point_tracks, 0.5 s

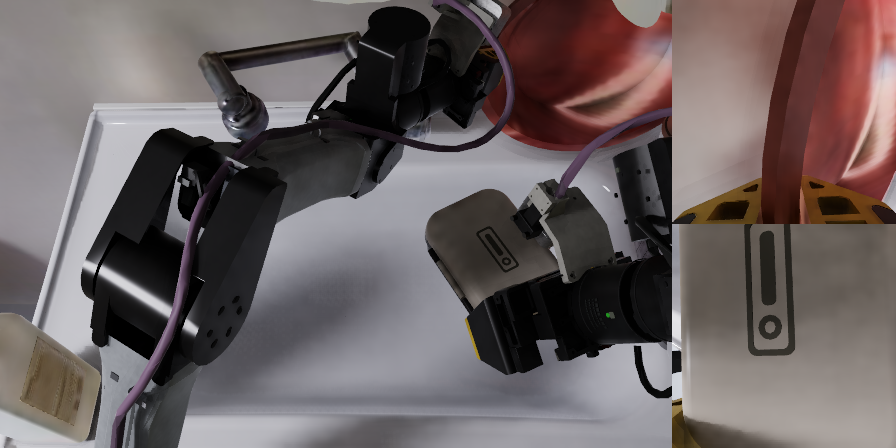R 166 78 563, -39 19 90, 87 -24 43, 88. L 174 -195 730, 75 -48 47, 66 65 -38, 13. Camera 705, -6 -48 -88
0: (636.8, 302.1, 0.455)
1: (477.7, 333.0, 0.540)
2: (570.4, 295.6, 0.586)
10: (417.3, 92.5, 0.674)
11: (500.8, 60.0, 0.724)
12: (479.3, 44.1, 0.736)

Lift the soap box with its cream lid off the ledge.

0: (637.0, 302.1, 0.455)
1: (496.5, 325.4, 0.549)
2: (554.0, 302.3, 0.578)
10: (420.6, 91.2, 0.687)
11: (496.8, 59.1, 0.742)
12: (484.1, 49.1, 0.749)
